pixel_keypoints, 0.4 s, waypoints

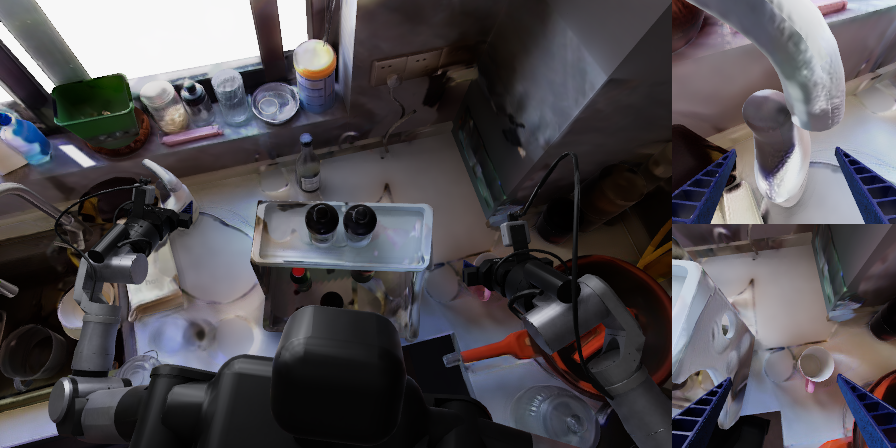R 318 72 946, -11 -26 96, 99 -12 8, 103. L -425 -63 1192, 16 -59 79, 98 18 -6, 99. Camera 1215, 2 -37 -93

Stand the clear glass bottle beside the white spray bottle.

L306510413356473419306459421
